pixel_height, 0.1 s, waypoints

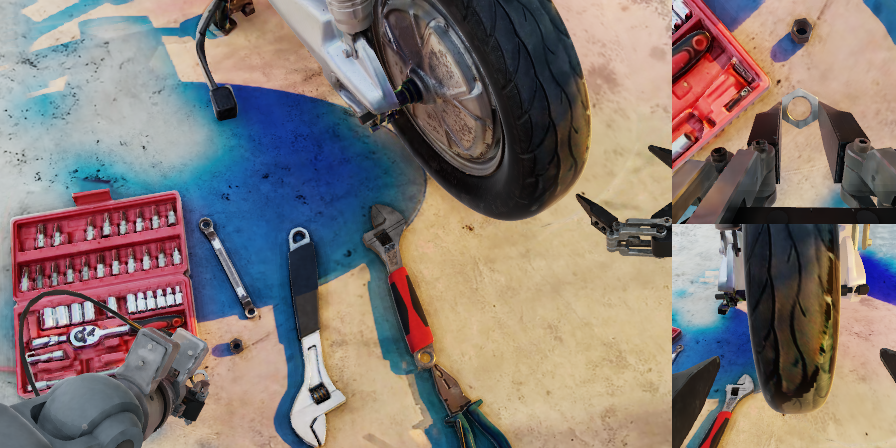R 294 829 414, -50 42 75, 83 0 56, 101. L -179 1120 258, 19 91 36, 87 1 -49, 22. Camera 1191, 0 92 39, 100 0 0

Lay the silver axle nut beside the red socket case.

R614171362500500500501 L192392049500500499478
